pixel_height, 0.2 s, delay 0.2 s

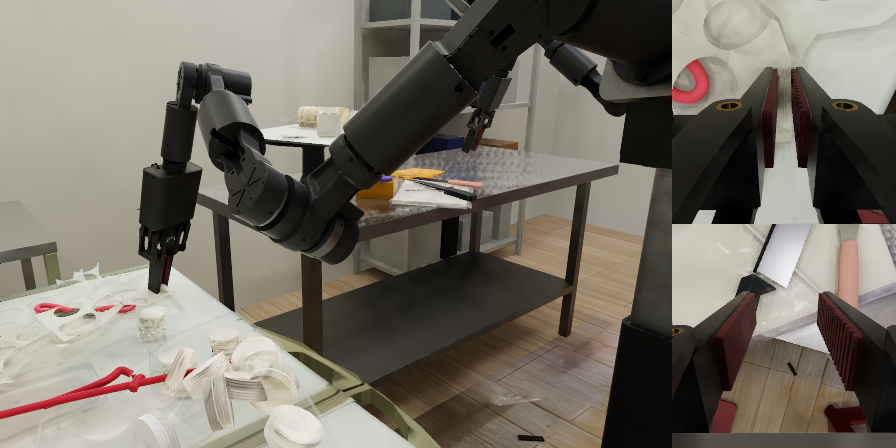R 394 239 1570, -28 94 21, 59 -1 81, 41. L -316 368 870, -26 96 13, 48 1 88, 8. Camera 394, 0 29 96, 100 1 0

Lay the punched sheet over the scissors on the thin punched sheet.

R470147154500500500501 L156275039500500500494
